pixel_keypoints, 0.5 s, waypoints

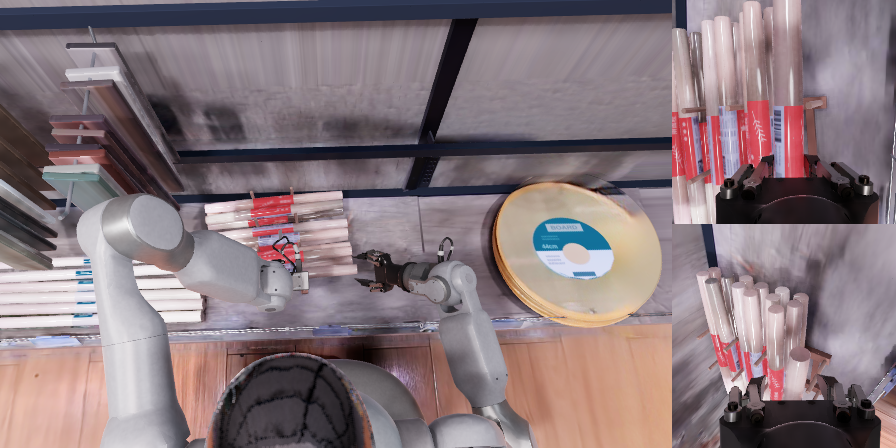R 53 113 1278, -64 -4 76, 13 98 16, 57. L -146 133 1311, -4 1 100, 7 100 -1, 30. Camera 1412, 1 -37 -93

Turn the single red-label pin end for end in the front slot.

R582594482543553475547598486 L438550507441575499446566503
